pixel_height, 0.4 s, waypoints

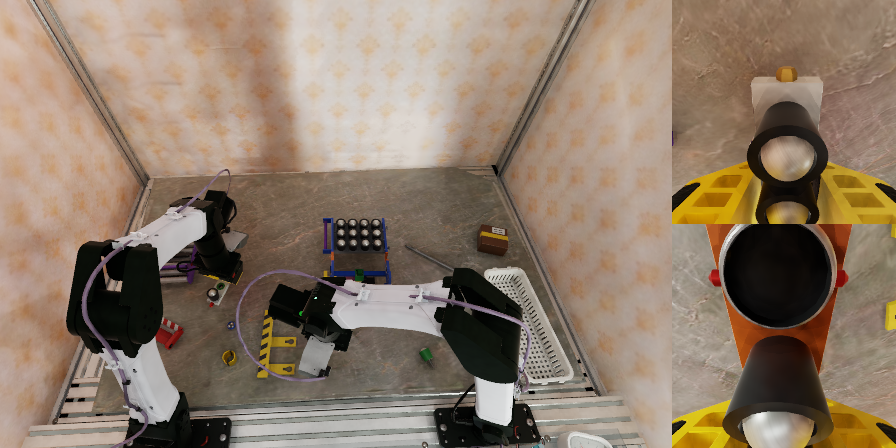R -1 772 307, 5 97 25, -95 -3 31, 29. L -257 768 444, 0 100 2, 96 0 -29, 29. Camera 833, 1 78 62, 100 -2 0

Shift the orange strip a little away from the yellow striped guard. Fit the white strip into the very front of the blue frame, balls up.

R345340050498547497471 L243276051498541501471
